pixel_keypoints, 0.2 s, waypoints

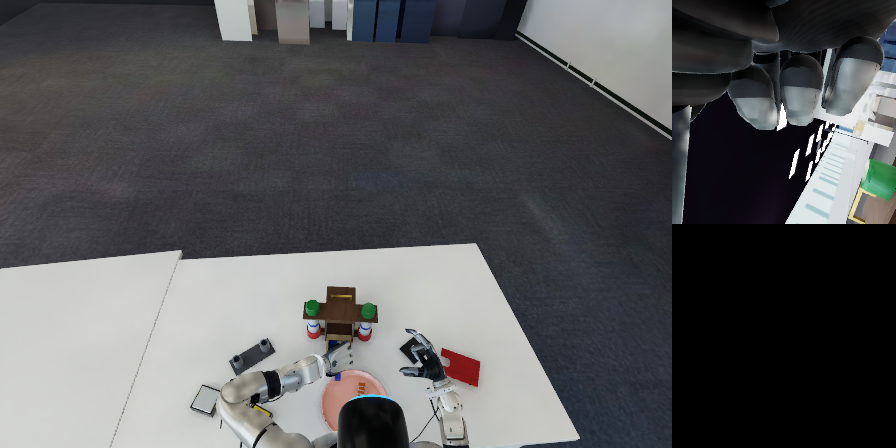R 173 317 897, -98 -19 7, -20 91 -38, 75, tips -23 -49 126, -21 -145 121, -1 -82 78, 13 -84 73, 29 -89 66. L 4 386 1035, -6 40 92, 97 -19 14, 17, tips 22 76 131, 19 105 130, 20 80 82, 32 83 75, 44 86 63. Camera 1125, 3 -68 -73

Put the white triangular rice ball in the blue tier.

R616703500571658501566720498t500499500i500501500m500500500 L509675516504679512498685510t500500500r500500500
